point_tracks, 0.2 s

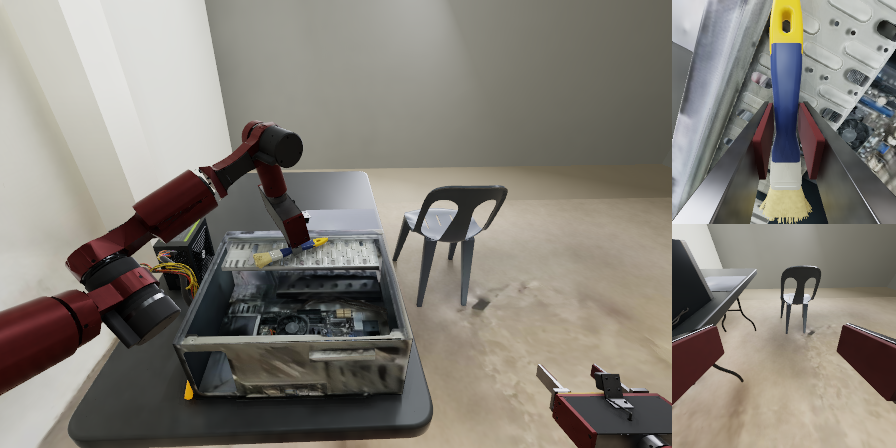R 418 268 570, -1 -20 98, 100 0 1, 92. L -100 53 770, 14 73 66, 48 53 -69, 20. Base. Camera 643, 0 -85 -53
0: (632.5, 430.7, 0.453)
1: (539.5, 374.7, 0.570)
2: (601.9, 374.3, 0.571)
10: (281.8, 207.9, 0.691)
11: (297.8, 251.0, 0.757)
12: (291.4, 241.4, 0.784)
base: (0.000, 0.000, 0.000)

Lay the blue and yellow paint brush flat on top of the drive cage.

0: (632.4, 430.8, 0.453)
1: (539.5, 374.8, 0.570)
2: (601.9, 374.5, 0.571)
10: (282.0, 208.7, 0.692)
11: (296.4, 249.1, 0.765)
12: (293.2, 244.3, 0.779)
